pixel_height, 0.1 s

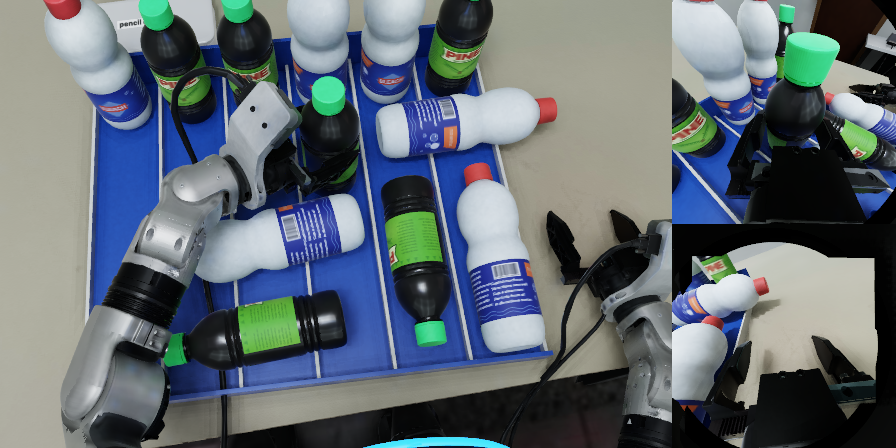R 295 647 257, -19 26 94, 96 25 13, 83. L -5 559 320, 77 27 58, 61 -2 -79, 63. Camera 675, 0 93 36, 100 0 0

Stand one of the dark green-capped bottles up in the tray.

L332138109500501502460
